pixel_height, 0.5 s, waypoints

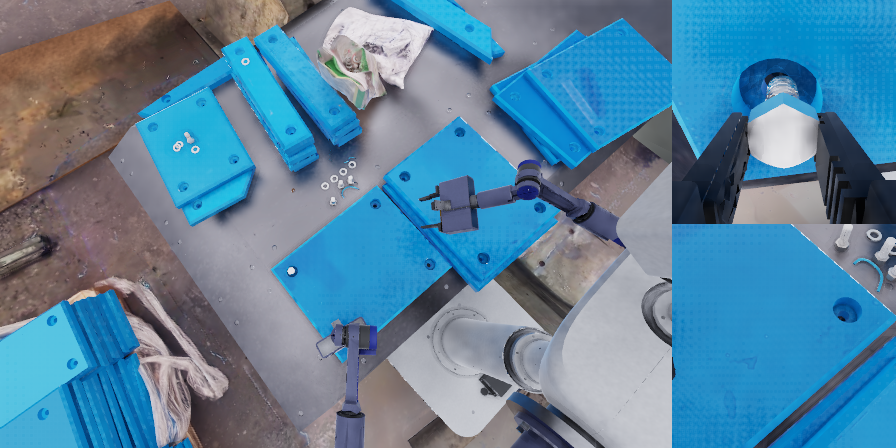R 261 975 278, -71 70 0, 0 0 100, 80. L 22 1115 -95, 7 99 -11, 87 -1 50, 22. Camera 1196, -1 97 24, 100 1 0

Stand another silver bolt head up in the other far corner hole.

R425213221500500500501 L345340077500499500478
